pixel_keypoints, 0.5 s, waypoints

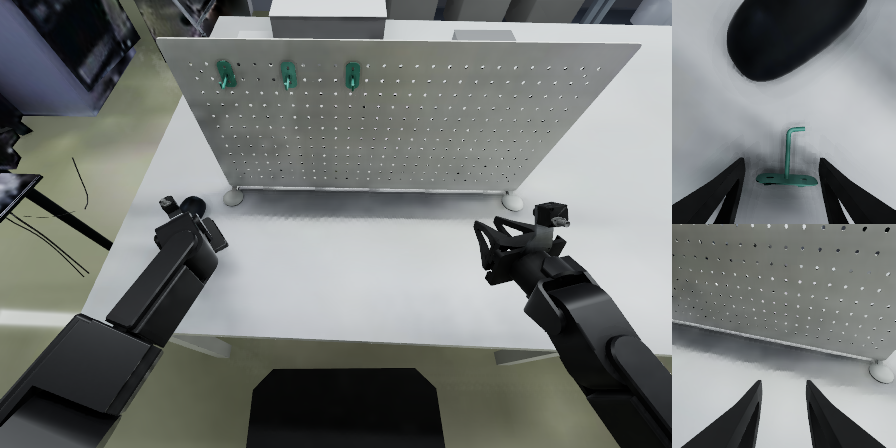R 254 3 495, -22 -61 76, 97 -20 12, 34. L -296 58 665, -21 24 95, 80 -52 31, 59. Base. Camera 622, 0 -50 -86

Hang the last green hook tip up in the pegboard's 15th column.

R706584500638506501666498500 L358524502386526500356553504 B500500500
